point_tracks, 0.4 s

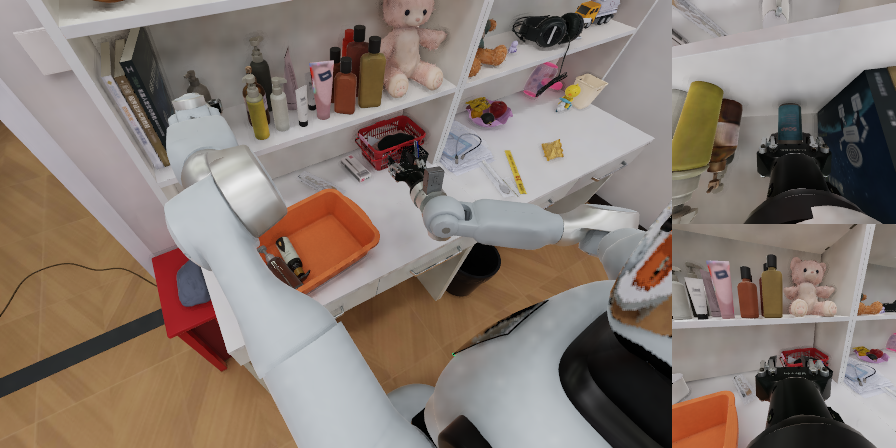R 189 -209 953, -21 -66 72, 98 -17 13, 56. L -366 -326 860, -32 -46 83, -94 27 -21, 55. Camera 895, 0 -61 -79
0: (413.3, 177.1, 0.867)
1: (386.0, 157.2, 0.948)
2: (409.8, 153.7, 0.958)
10: (201.1, 112.4, 0.760)
11: (188.6, 107.9, 0.852)
12: (216.7, 102.7, 0.868)

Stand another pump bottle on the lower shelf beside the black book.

0: (413.3, 177.1, 0.867)
1: (385.8, 157.2, 0.948)
2: (410.0, 153.6, 0.958)
10: (200.6, 108.9, 0.776)
11: (195.8, 102.7, 0.871)
12: (208.3, 100.3, 0.878)
